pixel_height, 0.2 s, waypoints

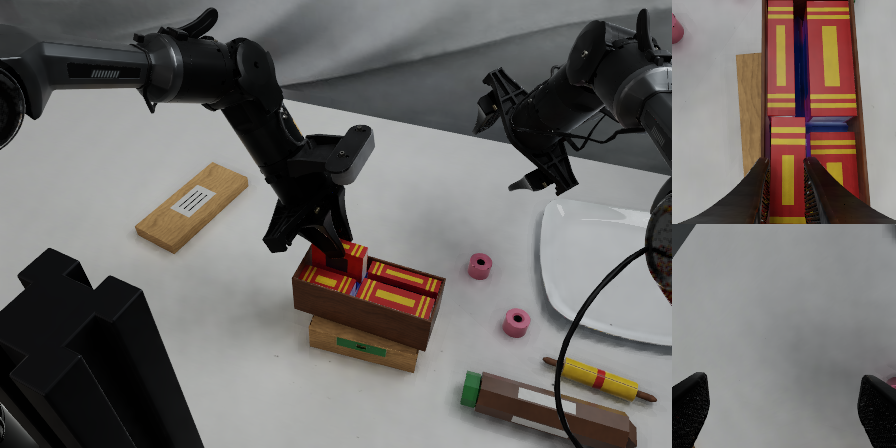R 213 462 576, -19 87 45, 49 49 -72, 80. L 2 485 445, 46 87 -20, -39 -1 -92, 17. Camera 616, 0 72 70, 100 0 0

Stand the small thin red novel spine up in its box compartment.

R502154154500499500501 L336244121502498499486
